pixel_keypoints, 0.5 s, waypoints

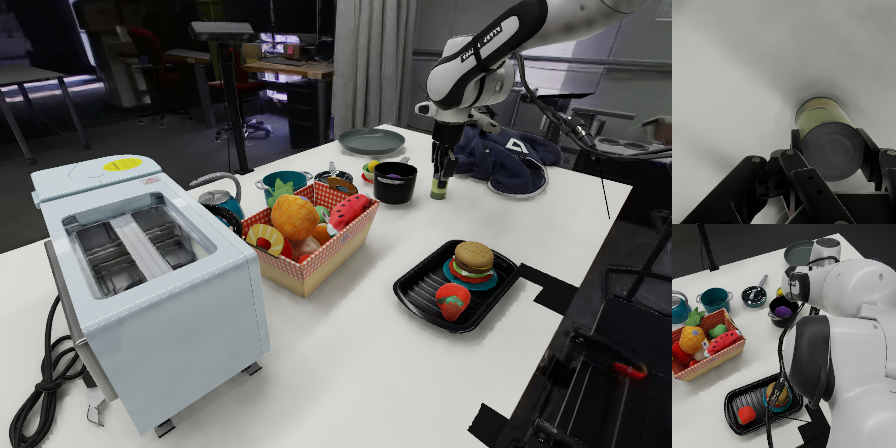R 282 -117 930, 0 84 53, 3 53 -84, 43. Camera 444, 0 -85 -53

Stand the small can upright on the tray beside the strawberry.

R615349470605414455608419490
